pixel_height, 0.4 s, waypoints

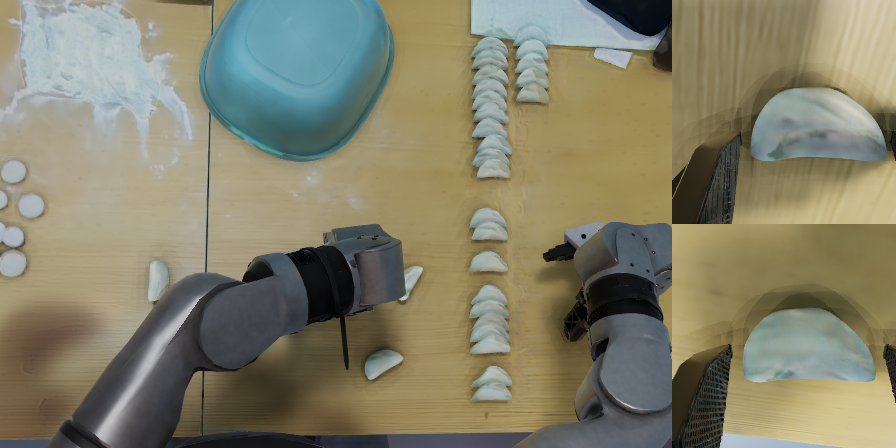R 383 849 35, 8 94 -34, 96 2 27, 54. L 89 850 88, 0 100 -1, -14 1 99, 53. Camera 865, 10 98 17, 99 -10 0

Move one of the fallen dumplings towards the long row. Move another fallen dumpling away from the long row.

R593327017500500500491 L337279015500500500492
